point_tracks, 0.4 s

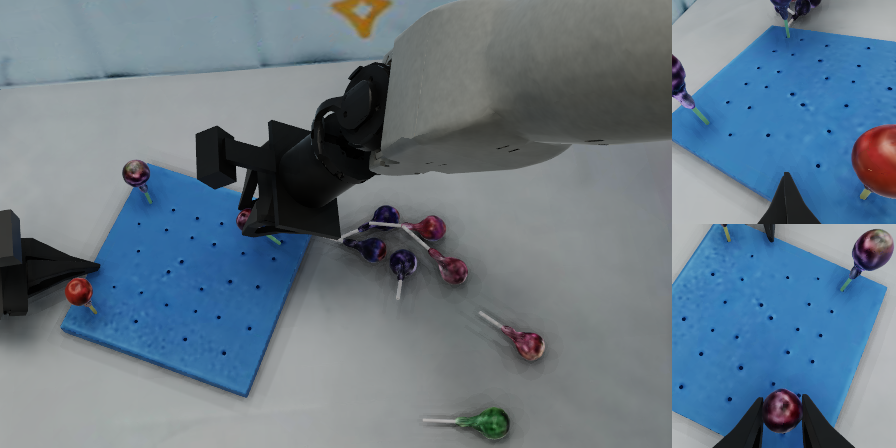R -80 -6 776, -60 38 70, -10 -91 41, 23. L -249 44 811, 88 0 48, 18 93 -32, 0. Camera 770, 0 -45 -89
0: (326.9, 163.5, 0.692)
1: (253.7, 238.3, 0.768)
2: (251.2, 197.5, 0.785)
10: (-45.3, 271.5, 0.753)
11: (88.0, 277.3, 0.808)
12: (86.4, 258.3, 0.814)

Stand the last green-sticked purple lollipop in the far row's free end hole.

0: (331.3, 161.0, 0.692)
1: (257.3, 229.0, 0.771)
2: (255.6, 202.3, 0.782)
10: (-47.1, 271.5, 0.754)
11: (85.7, 278.8, 0.810)
12: (84.3, 259.9, 0.816)
